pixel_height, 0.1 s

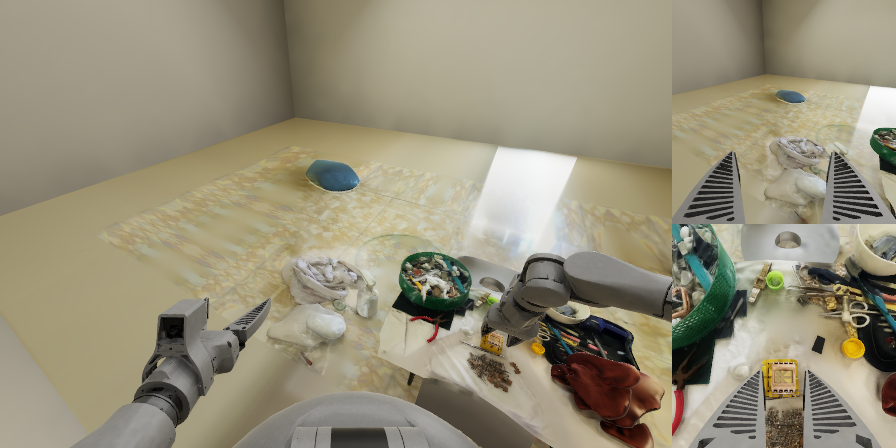R 438 695 452, 15 95 26, 87 0 -50, 53. L -212 447 372, 3 36 93, 100 0 -3, 119. Base. Camera 737, -1 56 83, 100 2 0

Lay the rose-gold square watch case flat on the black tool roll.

R497335044501501500494 L237304290 B500500500
